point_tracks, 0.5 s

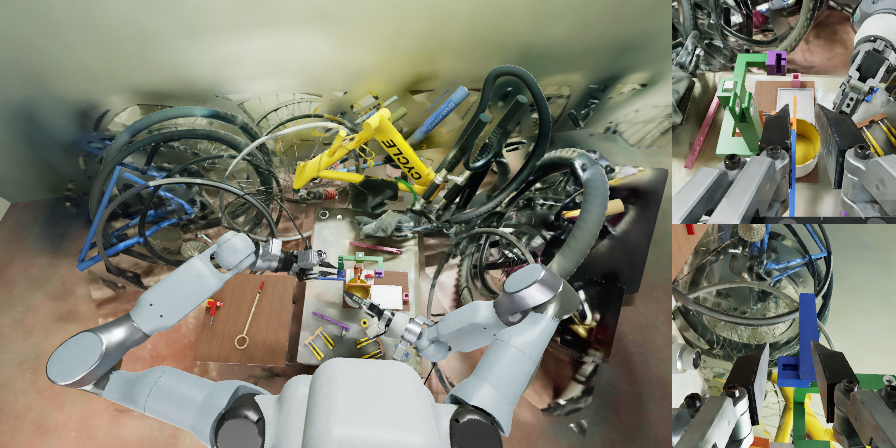R 36 228 1000, -85 -46 25, -8 -37 -93, 30. L -5 138 911, 83 24 50, 1 90 -43, 17. Camera 1187, -1 -46 -89
0: (380.2, 314.2, 0.970)
1: (347.5, 295.7, 1.023)
2: (346.8, 293.3, 0.977)
10: (297.8, 264.0, 0.851)
11: (334.3, 277.1, 0.903)
12: (334.3, 265.0, 0.919)

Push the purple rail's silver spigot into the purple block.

0: (375.7, 315.0, 0.990)
1: (343.2, 304.4, 1.055)
2: (338.9, 304.4, 1.008)
10: (322.3, 265.4, 0.847)
11: (354.9, 279.5, 0.907)
12: (354.9, 267.3, 0.922)
